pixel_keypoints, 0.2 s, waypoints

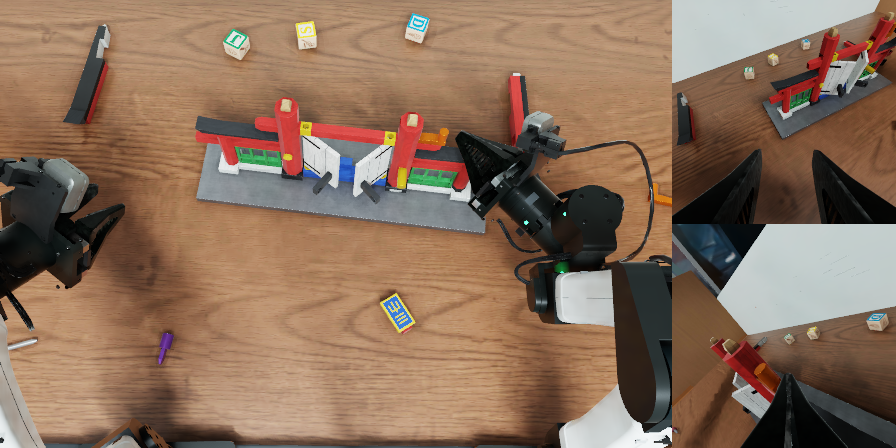R 163 -105 795, -65 -72 24, 65 -36 67, 0. L -264 -23 710, 51 -49 71, 80 56 -19, 41. Camera 885, 1 -33 -94

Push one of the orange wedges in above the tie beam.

R695480503623383503631376503 L175553500287490500250448499
